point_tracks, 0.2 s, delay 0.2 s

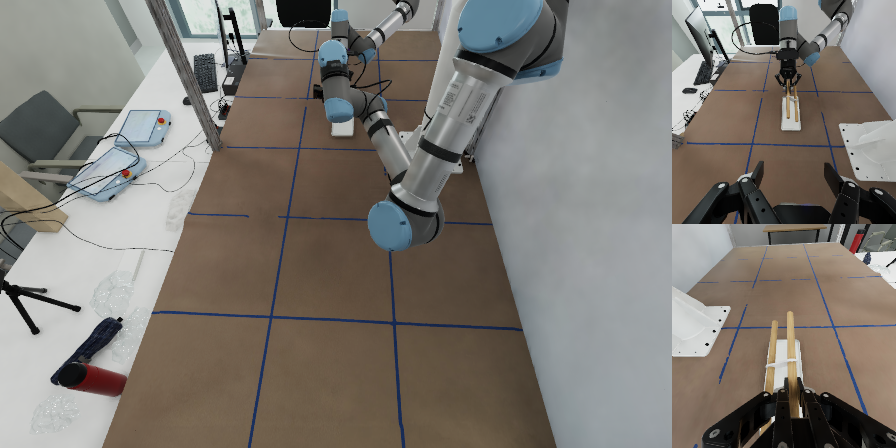R 17 -627 1479, 1 94 35, -100 -2 7, 16. L 1 -442 1121, 5 -1 100, 100 4 -5, 87. Camera 1010, -2 -57 -82
0: (339.5, 63.2, 1.438)
1: (343.4, 91.4, 1.478)
2: (335.8, 91.5, 1.481)
10: (334.5, 86.2, 1.001)
11: (351.2, 100.8, 1.118)
12: (321.3, 100.3, 1.123)

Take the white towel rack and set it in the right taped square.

0: (339.7, 64.7, 1.446)
1: (341.9, 92.8, 1.486)
2: (337.7, 92.9, 1.488)
10: (334.5, 86.2, 1.001)
11: (351.2, 100.9, 1.118)
12: (321.2, 100.4, 1.123)
